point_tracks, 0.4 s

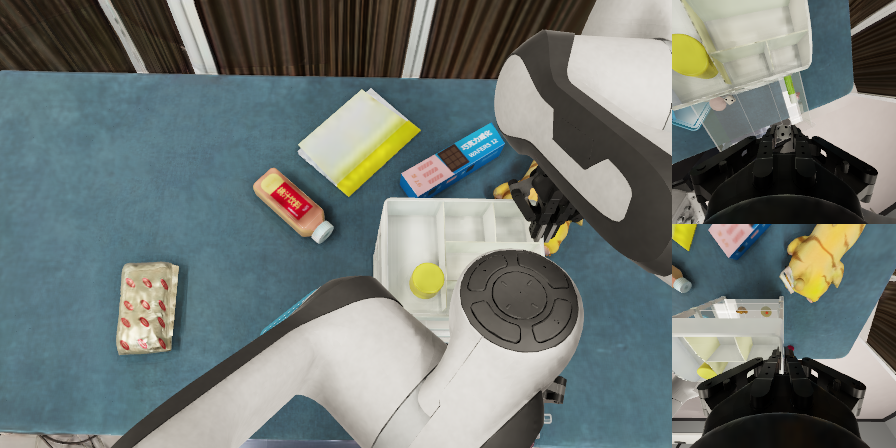R 274 6 653, 0 67 74, 100 2 -1, 5. L 189 189 584, 24 44 87, 91 20 -35, 23. Camera 852, -1 -37 -93
0: (576.5, 158.4, 0.564)
1: (534.1, 228.0, 0.653)
2: (553.1, 228.4, 0.652)
10: (500.7, 363.4, 0.480)
11: (514.1, 389.0, 0.577)
12: (477.0, 377.6, 0.592)

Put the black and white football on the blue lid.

0: (576.5, 158.4, 0.564)
1: (536.0, 228.1, 0.653)
2: (551.2, 228.4, 0.652)
10: (419.3, 364.7, 0.460)
11: (431.7, 365.4, 0.571)
12: (415.1, 358.9, 0.577)
